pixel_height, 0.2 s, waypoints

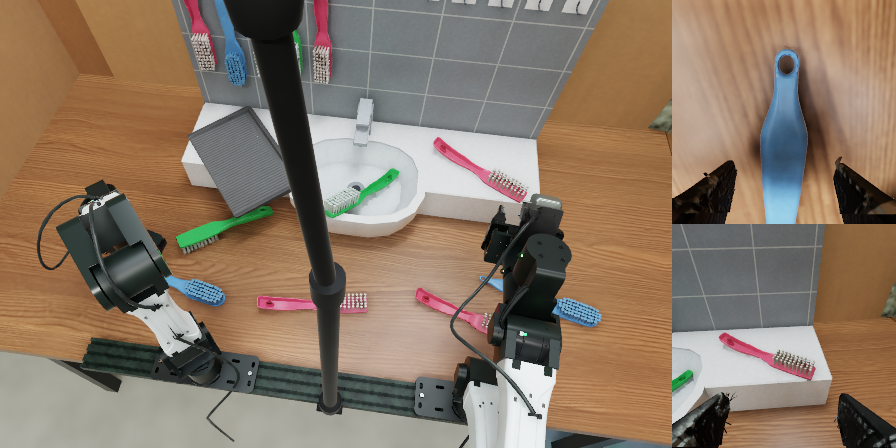R 302 695 428, 23 25 94, 97 1 -24, 57. L -410 955 458, -7 100 3, 35 0 94, 61. Camera 981, 0 86 51, 100 0 0

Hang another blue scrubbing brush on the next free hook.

R520217286500500500499 L150273012497500498501
